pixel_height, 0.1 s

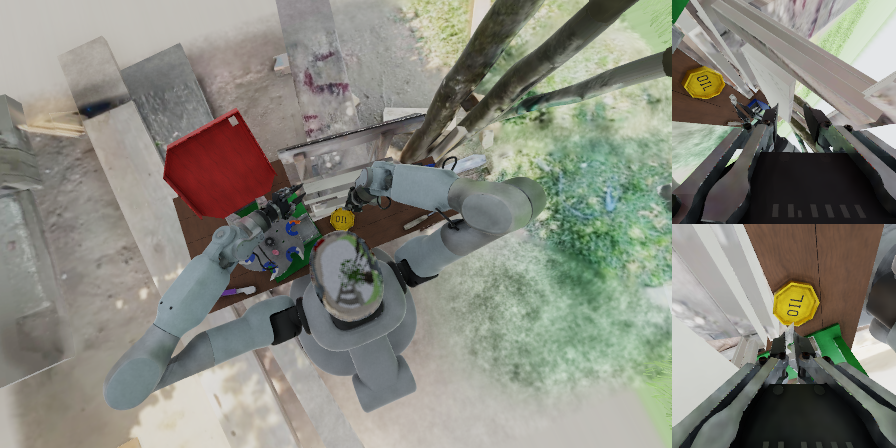R 41 1082 261, -31 95 -6, 5 -5 -100, 11. L -109 925 283, 59 48 65, -13 -74 66, 34. Camera 1626, 0 98 18, 100 0 0

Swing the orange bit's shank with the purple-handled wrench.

R346212515502511491489 L296190699491487494501
